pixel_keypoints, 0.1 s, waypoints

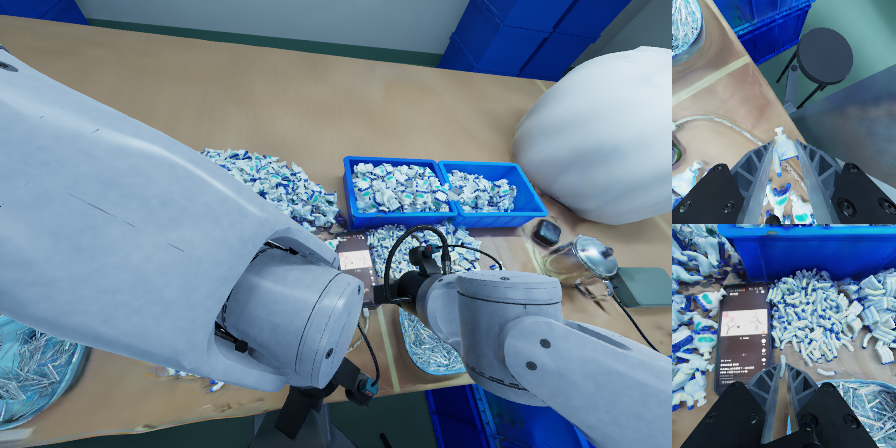R 109 116 455, -18 10 98, 98 0 18, 4. L -23 242 360, 6 71 71, -44 65 -61, 25. Camera 470, 15 -49 -86

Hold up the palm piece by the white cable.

R590608502551589503559589500 L473699493482745517488723474
